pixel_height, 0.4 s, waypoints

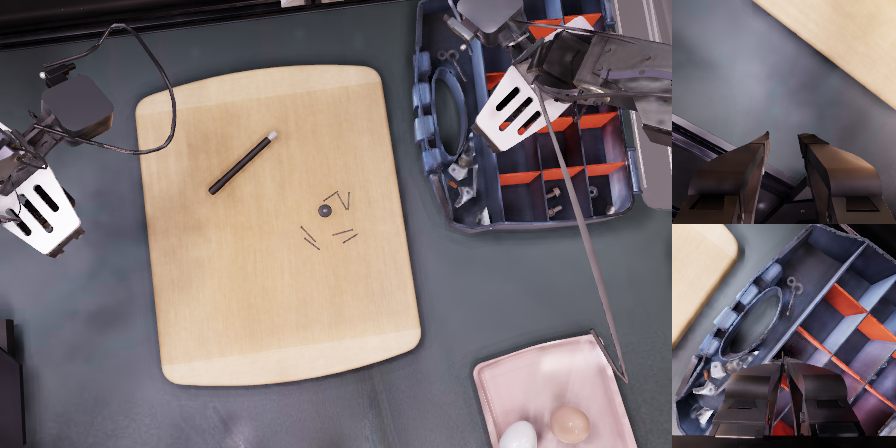R 183 807 265, -18 96 21, 71 -3 71, 0. L -290 765 142, 0 100 0, 68 0 -73, 21. Camera 888, 0 99 16, 100 0 0

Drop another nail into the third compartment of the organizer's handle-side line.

R513093080501500501500 L048203122499499501501
